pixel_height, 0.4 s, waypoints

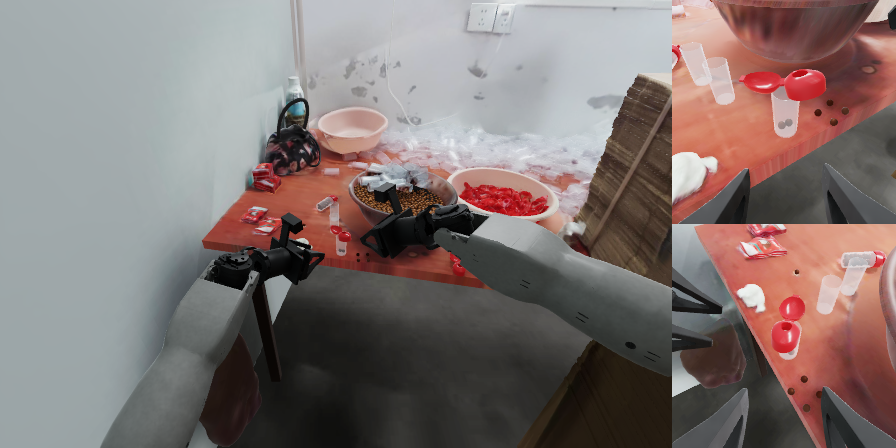R 74 452 591, -62 52 59, 68 -1 73, 45. L -58 507 596, 67 33 66, 70 1 -71, 45. Base. Camera 563, -1 58 81, 100 1 0

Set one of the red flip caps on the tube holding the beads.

R371233115501500501501 L314253056500501500501 B500500501
